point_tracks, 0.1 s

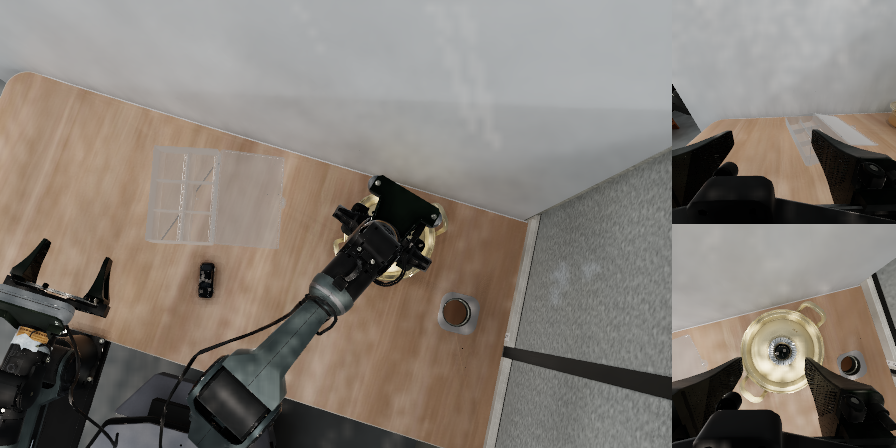R 83 13 983, 15 -11 98, 85 52 -7, 77. L -429 53 965, 27 -90 34, 96 29 0, 100. Camera 1121, 0 -15 -99
0: (380.1, 242.0, 0.865)
1: (360.7, 216.6, 0.986)
2: (410.3, 246.8, 0.979)
10: (42.8, 326.2, 0.924)
11: (110.0, 266.7, 0.965)
12: (40.4, 245.7, 0.966)

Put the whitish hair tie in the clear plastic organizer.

0: (386.0, 238.6, 0.873)
1: (365.7, 216.4, 0.995)
2: (414.4, 245.9, 0.988)
